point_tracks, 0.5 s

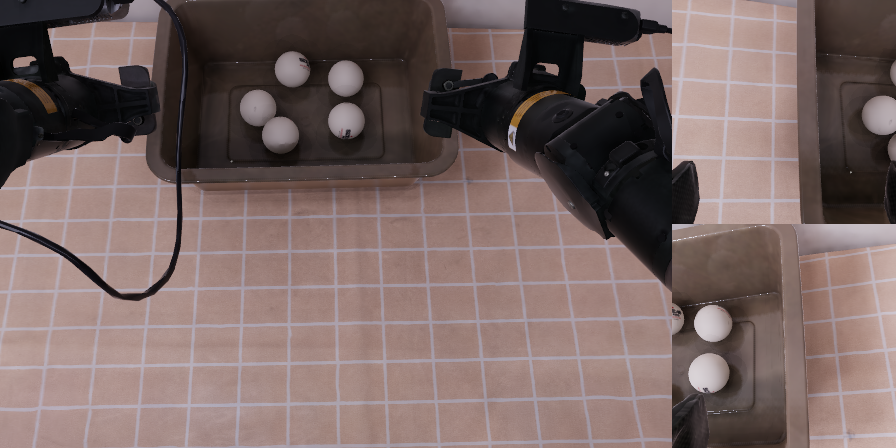R 130 -111 635, -14 -31 94, 98 7 17, 79. L -205 -111 638, 12 -26 96, 99 -8 -15, 80. Camera 709, 0 -40 -92
0: (539.8, 122.7, 0.523)
1: (430.2, 92.3, 0.627)
2: (536.6, 103.5, 0.644)
10: (33.5, 115.3, 0.524)
11: (158.0, 92.9, 0.631)
12: (52.0, 104.9, 0.646)

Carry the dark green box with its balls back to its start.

0: (541.5, 121.4, 0.520)
1: (430.4, 90.6, 0.623)
2: (538.1, 101.0, 0.641)
10: (29.3, 113.6, 0.519)
11: (155.0, 89.2, 0.626)
12: (48.4, 101.7, 0.640)
